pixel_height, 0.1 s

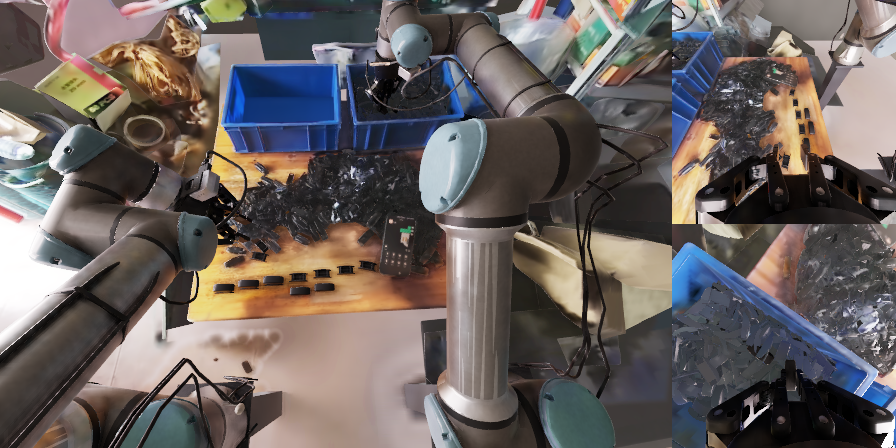R 149 656 743, 0 100 0, -76 0 -65, 18. L -187 595 291, 53 85 2, 3 0 -100, 38. Camera 768, 2 89 46, 100 -2 0

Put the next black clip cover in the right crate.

R381107106500500500511 L244230172500500500499
